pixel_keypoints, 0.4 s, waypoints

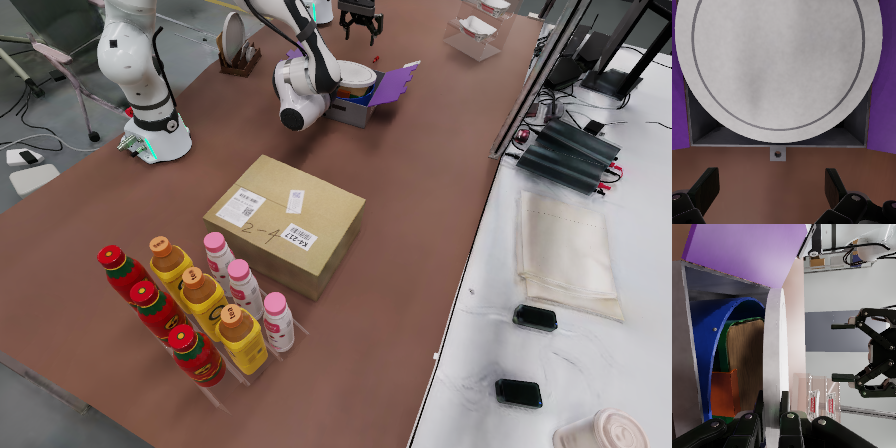R 8 -481 1225, 33 -59 74, 15 -74 -66, 14. L 84 -655 1299, -6 58 81, -93 -32 17, 84. Camera 841, 6 -59 -80

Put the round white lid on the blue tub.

R491311506503298502503289510 L527176500509223501538235499
